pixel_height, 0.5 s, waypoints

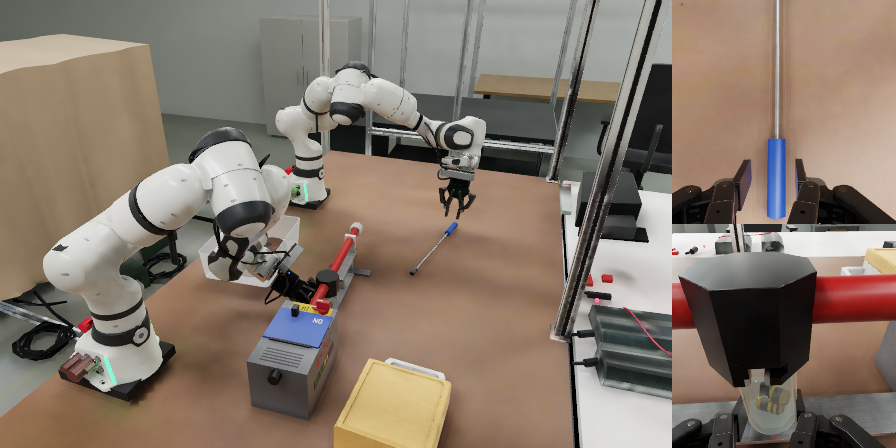R -29 862 1098, 83 46 -30, -34 -1 -94, 44. L 437 812 1602, -17 95 -26, -84 0 54, 42. Camera 890, 0 47 88, 100 0 0

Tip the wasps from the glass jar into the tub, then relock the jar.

R312307030500495499460 L452215077500500500499
